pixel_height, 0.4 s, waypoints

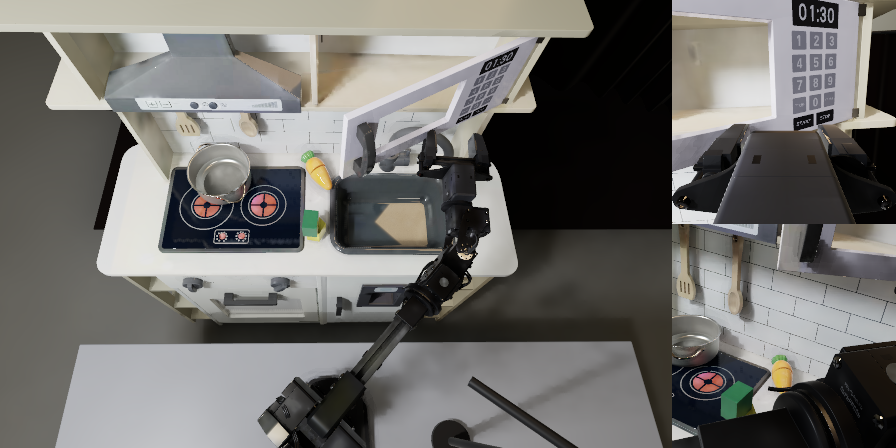R 169 461 334, 4 -9 99, 100 5 -4, 51. Camera 1051, 2 91 42, 100 -2 0

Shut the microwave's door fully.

R436118596501496497500
